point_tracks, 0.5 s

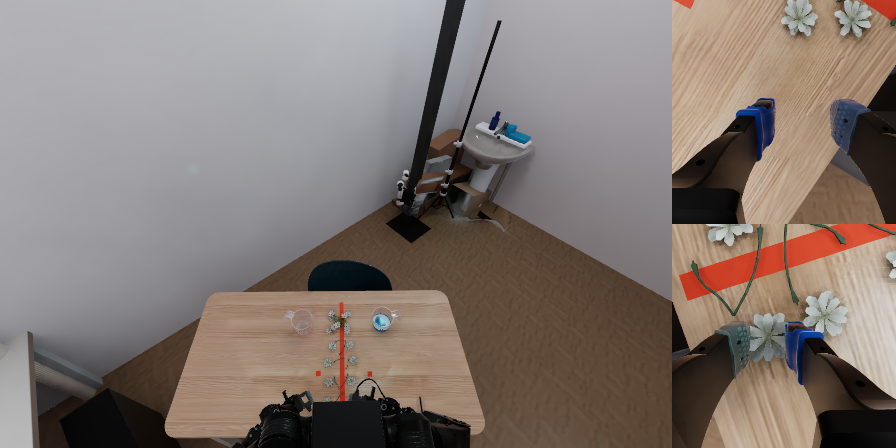R 79 682 1035, -46 50 73, 30 -68 66, 24. L -106 658 1002, 43 40 81, 53 61 -59, 38. Camera 1249, -2 -69 -72
0: (376.8, 412.5, 0.948)
1: (356.3, 420.2, 1.021)
2: (359.3, 406.6, 1.050)
10: (286.0, 417.6, 0.905)
11: (309.7, 421.1, 0.985)
12: (301.8, 404.4, 1.019)

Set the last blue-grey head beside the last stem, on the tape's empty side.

0: (375.5, 415.5, 0.952)
1: (355.6, 421.3, 1.029)
2: (358.0, 411.1, 1.051)
10: (285.9, 417.3, 0.905)
11: (309.6, 421.2, 0.985)
12: (301.6, 404.3, 1.020)
